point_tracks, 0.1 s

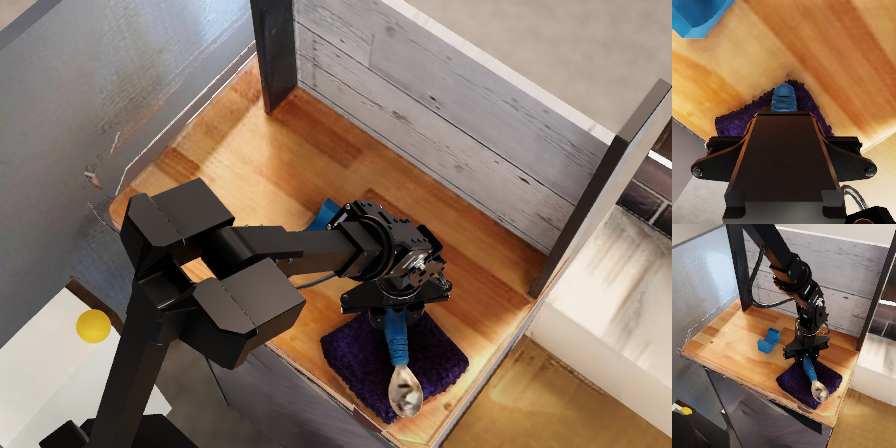R 55 85 917, -1 40 92, 99 -12 6, 22. Camera 904, 0 -40 -92
0: (401.5, 267.2, 0.807)
1: (371.0, 314.6, 0.915)
2: (414.4, 308.9, 0.918)

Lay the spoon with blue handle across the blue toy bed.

0: (401.6, 265.3, 0.805)
1: (382.1, 311.8, 0.914)
2: (402.6, 309.2, 0.915)
